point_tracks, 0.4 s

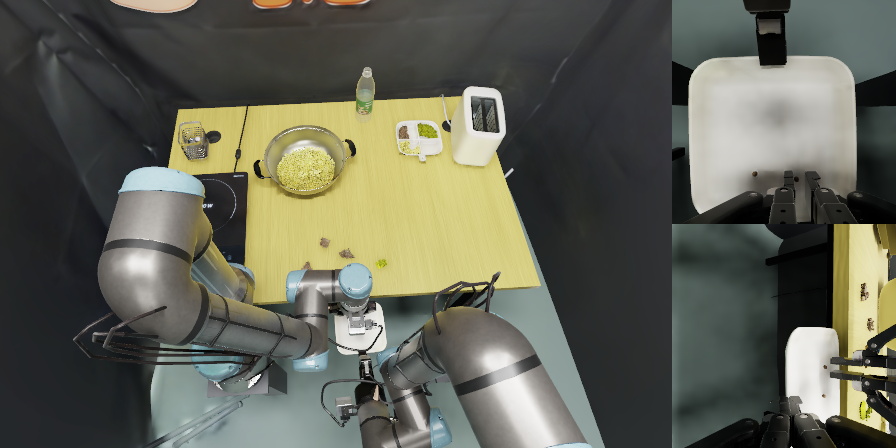R 75 368 1049, -8 -46 88, -6 -88 -47, 3. L 46 264 1093, 0 46 89, -100 5 -3, 13. Camera 1096, 0 -46 -89
0: (369.3, 391.6, 0.943)
1: (362.8, 357.8, 1.054)
2: (362.6, 352.0, 1.044)
10: (353.3, 303.0, 0.986)
11: (346.1, 314.4, 1.092)
12: (357.2, 313.7, 1.093)

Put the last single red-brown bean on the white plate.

0: (369.3, 391.6, 0.943)
1: (362.8, 357.4, 1.054)
2: (362.6, 352.3, 1.044)
10: (351.7, 295.4, 0.954)
11: (344.4, 307.9, 1.060)
12: (355.8, 307.3, 1.061)
